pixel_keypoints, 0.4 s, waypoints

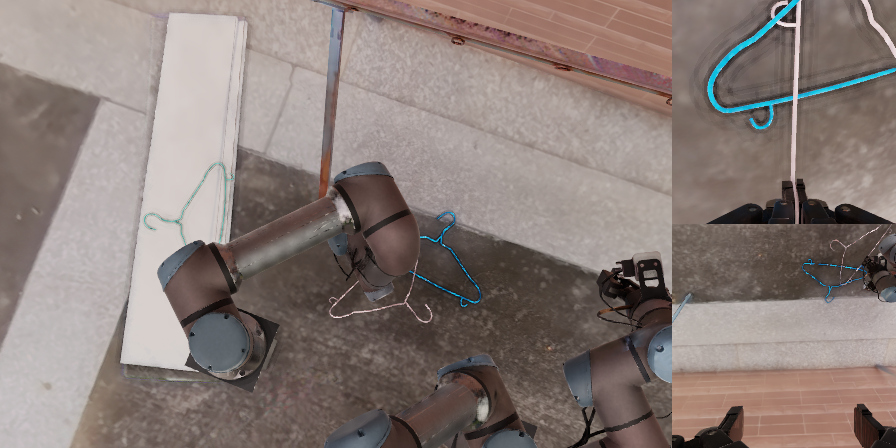R 529 102 1472, 16 -28 95, -93 -37 4, 88. L 99 132 2444, -9 54 84, 73 61 -31, 4. Camera 2508, 0 -16 -99

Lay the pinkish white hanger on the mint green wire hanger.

L545498495540554477535550477
